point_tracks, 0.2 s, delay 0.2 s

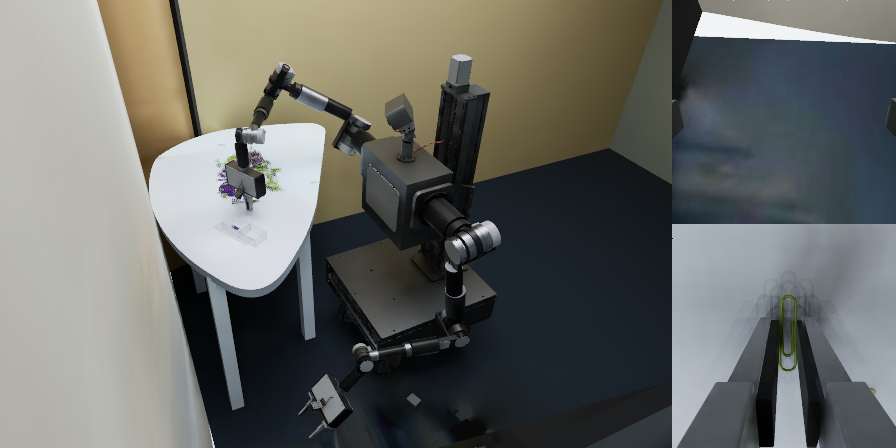R -316 -62 1870, 1 79 62, -78 -38 49, 6. L -96 670 1724, -66 73 18, -43 -57 70, 82. Base. Head -31 33. Camera 1114, 0 -79 -61
0: (245.6, 179.3, 1.796)
1: (251.9, 208.3, 1.864)
2: (246.8, 205.7, 1.877)
10: (331.1, 399.8, 1.703)
11: (301.6, 411.1, 1.760)
12: (313.6, 436.6, 1.688)
base: (0.000, 0.000, 0.000)
head: (-0.538, 0.575)

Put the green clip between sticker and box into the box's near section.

0: (244.3, 170.3, 1.771)
1: (249.9, 200.1, 1.839)
2: (245.6, 197.9, 1.849)
10: (331.0, 399.8, 1.703)
11: (301.5, 411.1, 1.760)
12: (313.5, 436.6, 1.688)
base: (0.000, 0.000, -0.001)
